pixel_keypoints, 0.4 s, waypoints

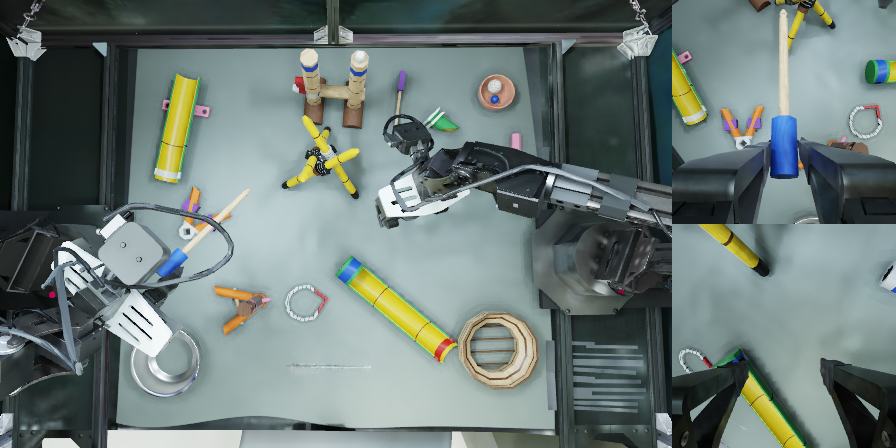R 107 -13 768, -29 26 92, 91 -24 35, 57. L -215 55 572, 29 -29 91, 75 66 -3, 17. Camera 854, 0 -7 -100

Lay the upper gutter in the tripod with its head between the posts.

R581467489525503487569508486 L258630481341571482329554482
